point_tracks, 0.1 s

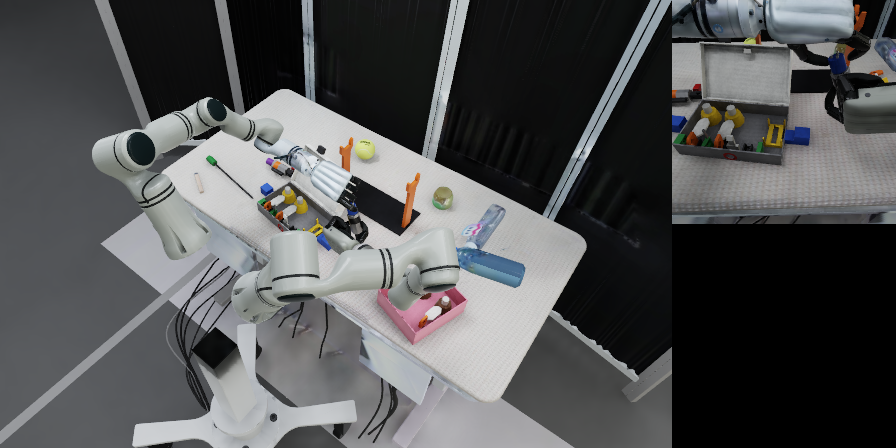R 53 -3 1333, 48 -39 78, -86 -3 51, 29, tips -16 96 110, -32 121 134, -29 87 77, -41 86 60, -60 81 54. L 42 -45 1307, 39 76 52, 40 37 -84, 30, tips 17 94 112, 42 119 139, 36 84 80, 49 85 63, 64 81 53. Camera 1150, 0 -64 -77
0: (334.0, 241.8, 1.239)
1: (363.8, 223.0, 1.320)
2: (347.8, 222.6, 1.345)
3: (-0.016, 0.096, 0.110)
4: (-0.032, 0.121, 0.134)
5: (-0.029, 0.087, 0.077)
6: (-0.041, 0.086, 0.060)
7: (-0.060, 0.081, 0.054)
10: (333.8, 169.5, 1.245)
11: (356.2, 210.1, 1.287)
12: (348.0, 203.7, 1.328)
13: (0.017, 0.094, 0.112)
14: (0.042, 0.119, 0.139)
15: (0.036, 0.084, 0.080)
16: (0.049, 0.085, 0.063)
17: (0.064, 0.081, 0.053)

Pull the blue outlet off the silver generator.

0: (334.0, 241.8, 1.239)
1: (359.0, 222.9, 1.328)
2: (352.4, 222.7, 1.338)
3: (-0.016, 0.096, 0.111)
10: (333.9, 169.4, 1.245)
11: (356.7, 210.5, 1.284)
12: (347.5, 203.3, 1.331)
14: (0.042, 0.118, 0.138)
